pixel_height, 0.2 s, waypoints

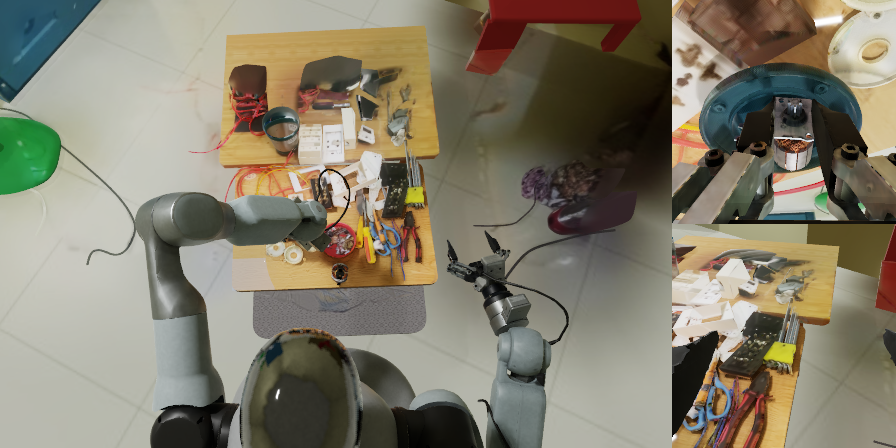R 308 1013 337, -22 28 93, 97 -1 23, 92. L -176 1245 438, -34 90 26, -61 0 -79, 20. Camera 1285, -1 94 34, 100 1 0

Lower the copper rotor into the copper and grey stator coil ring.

L281229040500500500480
